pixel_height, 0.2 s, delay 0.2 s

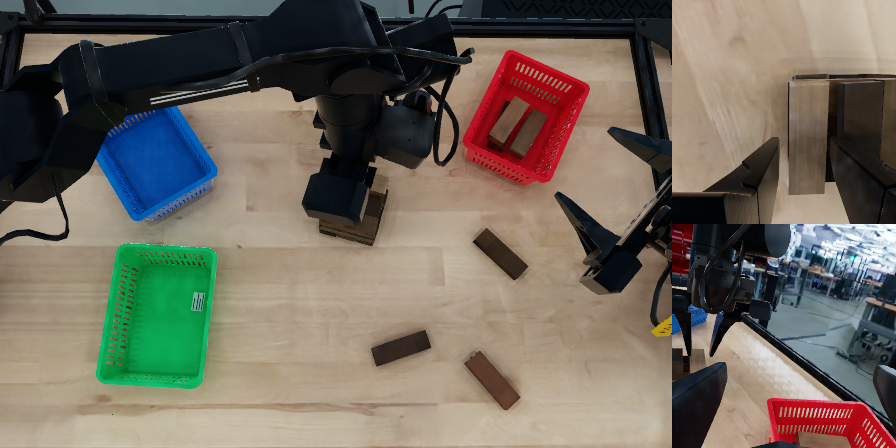R 270 534 219, -75 4 66, 63 -22 74, 80. L 44 639 258, 16 98 -9, -27 -4 -96, 28. Camera 708, 3 96 29, 100 -3 0

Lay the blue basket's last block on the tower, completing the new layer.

R592169173500500500500 L365146063503500493499
